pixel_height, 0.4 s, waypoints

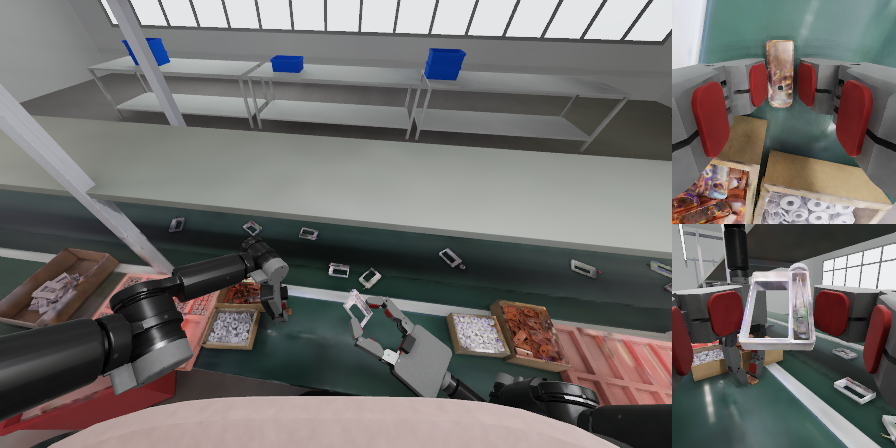R 72 649 270, -78 -16 61, 61 3 79, 32. L -197 877 349, 2 100 1, 19 0 -98, 33. Base. Camera 886, 1 73 69, 100 -1 0

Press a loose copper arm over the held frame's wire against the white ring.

R358309238500500499491 L283313007500499500500 B500500500
